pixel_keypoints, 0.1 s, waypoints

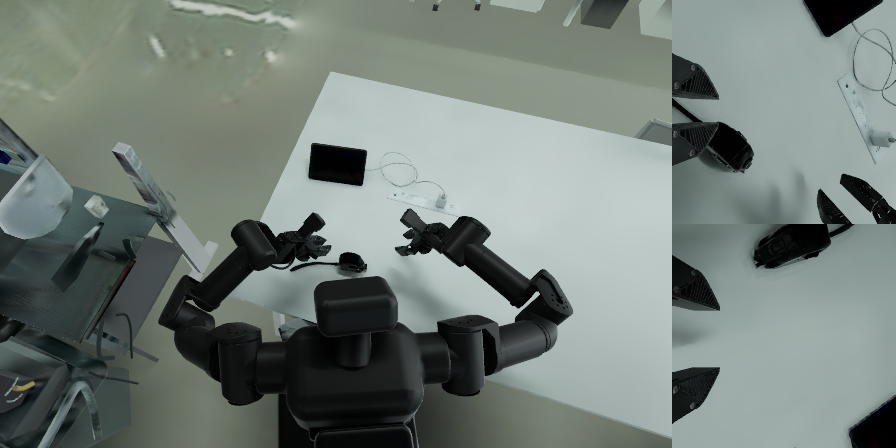R 235 62 1418, -39 12 91, 54 -77 33, 53. L -37 70 1341, 50 1 87, 61 70 -36, 23. Camera 1383, 0 -49 -87

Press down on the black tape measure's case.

R568531490547559483550535486 L487530521508542518505534513
